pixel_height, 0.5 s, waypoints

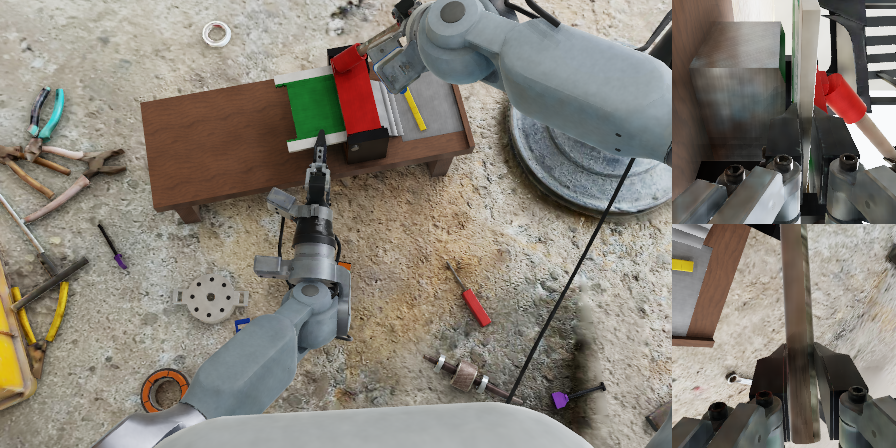R 104 872 584, -11 79 60, -58 -54 61, 15. L -23 997 456, 6 0 100, -1 -100 0, 6. Camera 1197, 0 96 29, 100 0 0

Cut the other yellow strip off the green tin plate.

R405024325500500500485 L331136196500501500494
